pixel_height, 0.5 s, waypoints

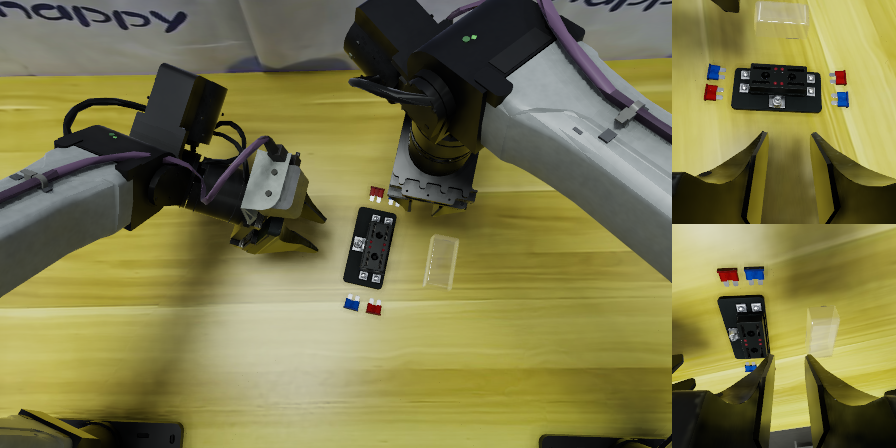R 85 510 148, 8 99 9, 97 -5 -24, 24. L -40 541 122, 89 39 -22, -21 -8 -97, 34. Camera 605, -2 97 23, 100 2 0

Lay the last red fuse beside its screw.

R420190104508500504499 L317219087507502495501
